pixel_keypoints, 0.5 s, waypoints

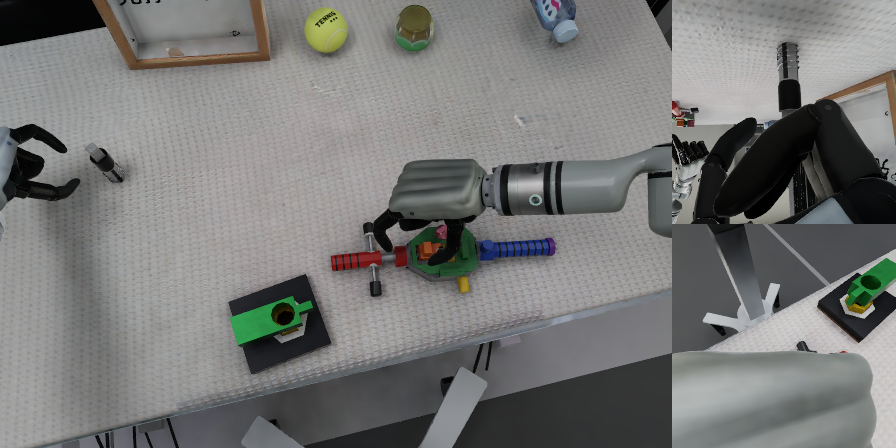R 95 36 713, -22 87 44, -95 -30 12, 47, tips -19 91 117, -33 130 136, -29 87 77, -41 86 60, -60 81 54. L -355 -77 741, 74 -21 64, -45 -86 25, 45, tips 19 90 118, 42 125 140, 36 84 80, 49 85 63, 64 81 53. Camera 770, 0 -32 -95

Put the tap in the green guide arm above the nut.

R603414500603556499548530501t500501499i500499500 L140435515229382510246435509t500499501i500501500l500500500
